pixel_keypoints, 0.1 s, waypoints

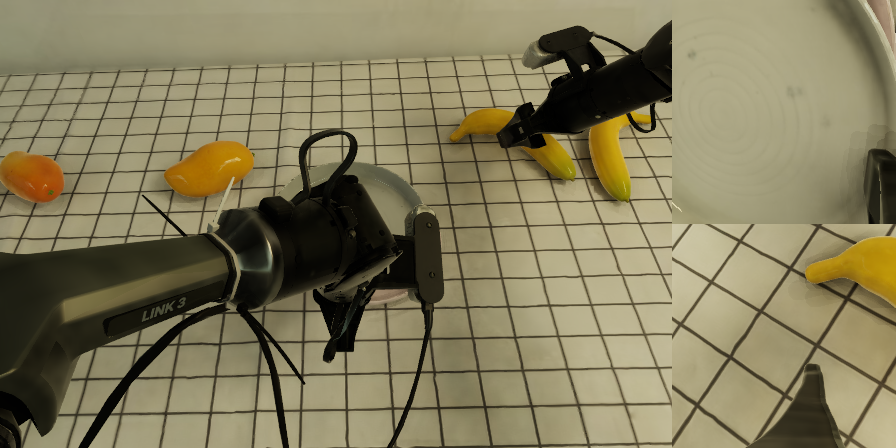R 249 -124 737, -41 17 90, 83 -35 44, 64. L 8 66 596, 2 26 96, 0 96 -26, 3. Camera 579, -4 -62 -78

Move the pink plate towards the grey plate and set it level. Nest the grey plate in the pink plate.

R778296507679359509722322507 L520564520522607518523581515
